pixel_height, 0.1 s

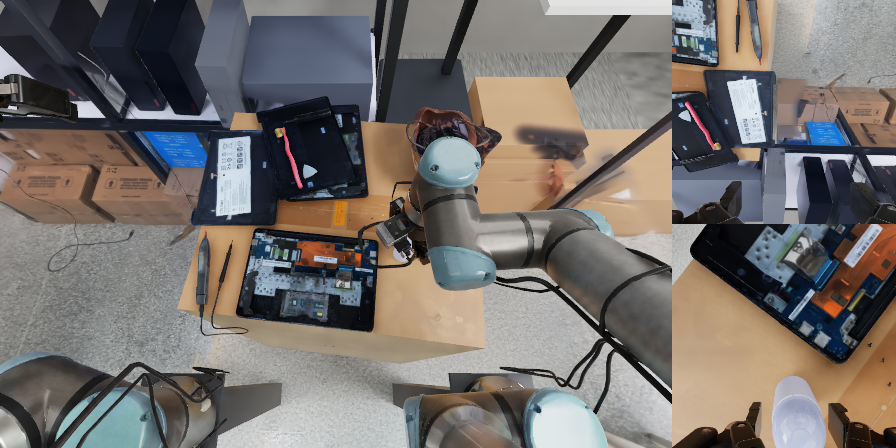R 151 692 256, 0 100 0, -50 0 87, 58. L -373 339 299, -2 88 48, -100 -2 -1, 88. Camera 759, 0 92 40, 100 0 0

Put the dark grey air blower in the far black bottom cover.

R409240089
